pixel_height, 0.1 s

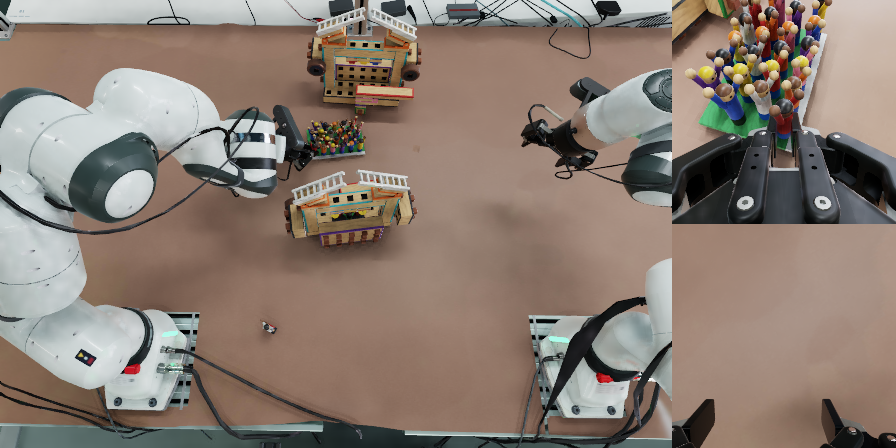R 473 842 463, -4 97 25, 85 17 -50, 88. L -72 1004 561, 65 70 30, 41 1 -91, 14. Camera 1044, -1 95 33, 100 1 0

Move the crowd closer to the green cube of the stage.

R540154201 L313152032500500500486
